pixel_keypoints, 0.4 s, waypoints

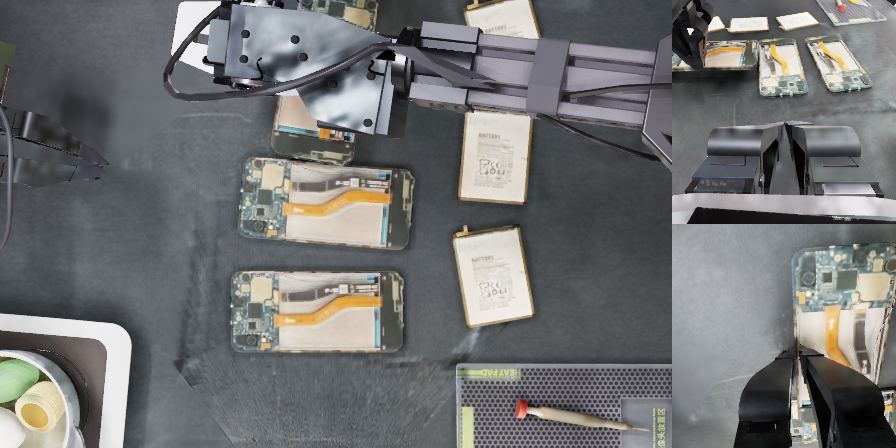R -44 -137 821, 3 -14 99, 98 19 0, 1. L -198 -49 787, 86 17 47, -19 98 -2, 0. Camera 865, -2 -2 -100

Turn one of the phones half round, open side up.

R435226512450230510467244509 L120362500256428500260392500
